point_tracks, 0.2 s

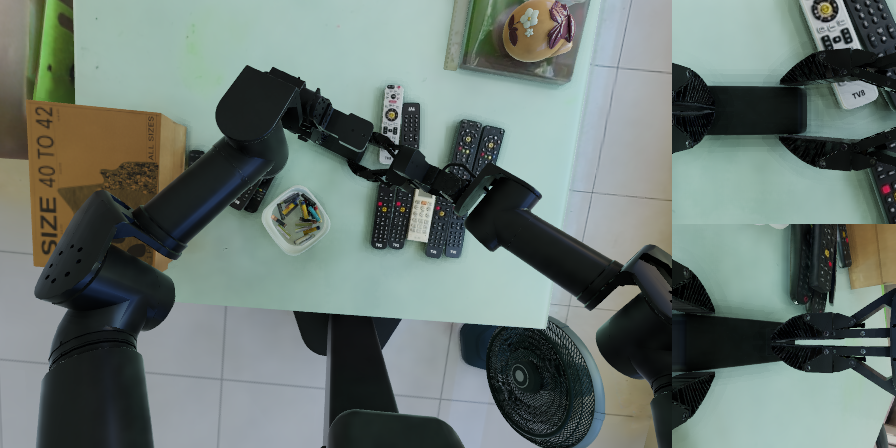R 51 -171 749, -74 -43 52, 43 -89 -11, 51. L -30 -207 719, 15 -5 99, -43 89 12, 3. Camera 788, 0 13 -99
0: (400.7, 168.6, 0.687)
1: (350.8, 165.2, 0.753)
2: (364.2, 137.4, 0.745)
10: (310.3, 117.6, 0.600)
11: (320.5, 137.0, 0.720)
12: (324.8, 127.6, 0.717)

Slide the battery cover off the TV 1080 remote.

0: (400.7, 168.7, 0.687)
1: (354.7, 157.2, 0.751)
2: (360.3, 145.6, 0.748)
10: (310.0, 118.5, 0.607)
11: (320.3, 137.1, 0.727)
12: (324.1, 128.9, 0.724)
